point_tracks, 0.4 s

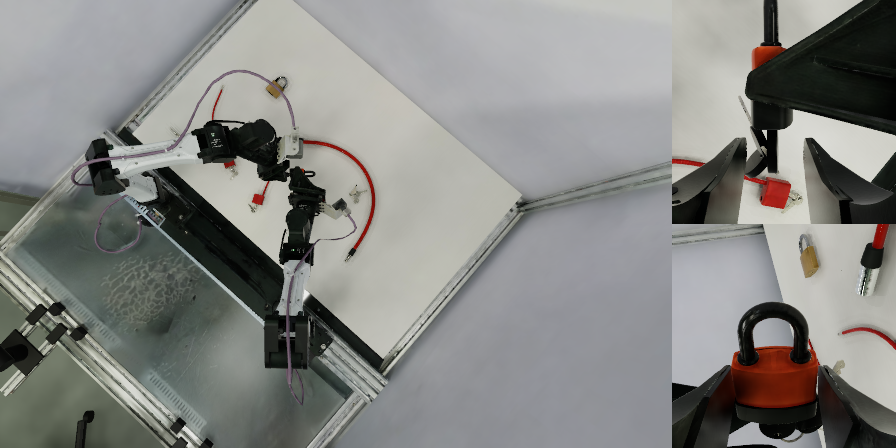R -102 -136 1118, 17 -91 39, 1 39 92, 46. L -143 -145 1102, 68 23 69, 4 94 -35, 32. Camera 1277, 0 -8 -100
0: (291.3, 213.9, 1.071)
1: (299.2, 170.2, 1.088)
2: (301.3, 181.9, 1.148)
10: (249.5, 157.5, 1.019)
11: (285.2, 180.5, 1.093)
12: (285.3, 164.2, 1.111)

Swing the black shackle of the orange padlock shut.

0: (291.2, 213.8, 1.071)
1: (299.9, 174.1, 1.107)
2: (300.6, 177.9, 1.127)
10: (251.1, 158.9, 1.027)
11: (287.0, 181.1, 1.100)
12: (286.9, 164.6, 1.118)
